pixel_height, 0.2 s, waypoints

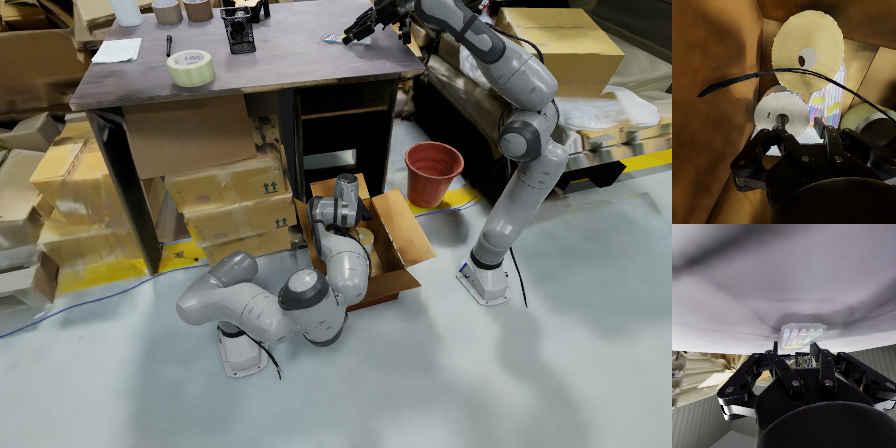R 32 421 1112, -82 56 10, -11 0 -99, 58. L 14 1098 837, -7 100 -3, 44 0 -90, 54. Camera 1195, 0 76 65, 100 0 0

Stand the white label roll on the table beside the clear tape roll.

R347037775500500500501 L340243088500500500499
